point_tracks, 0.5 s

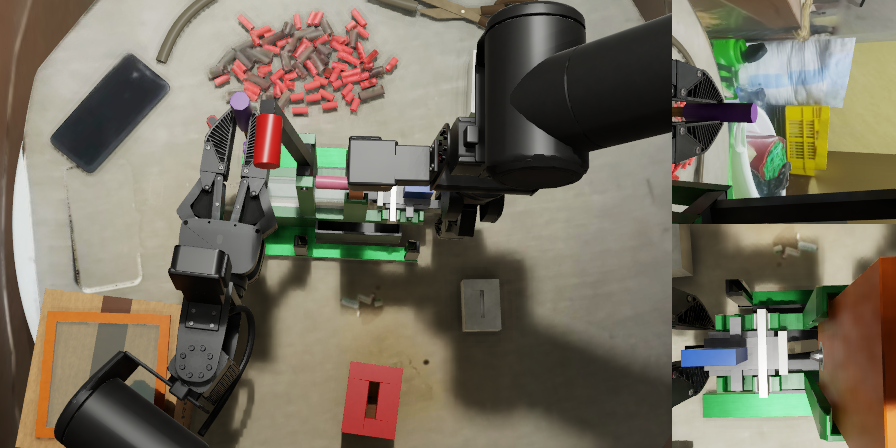R 124 -21 987, -6 21 98, 4 -98 21, 27. L -92 -99 878, 12 -95 28, 99 12 -3, 18. Camera 1005, 0 -21 -98
0: (469.0, 177.5, 0.870)
1: (446.9, 225.8, 0.982)
2: (447.5, 184.9, 0.992)
10: (224.0, 240.1, 0.844)
11: (261.8, 126.5, 0.877)
12: (224.3, 122.1, 0.878)

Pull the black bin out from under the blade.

0: (466.1, 178.2, 0.874)
1: (445.4, 214.1, 0.989)
2: (445.7, 196.7, 0.993)
10: (223.9, 240.1, 0.844)
11: (253.1, 125.6, 0.878)
12: (233.1, 123.2, 0.878)
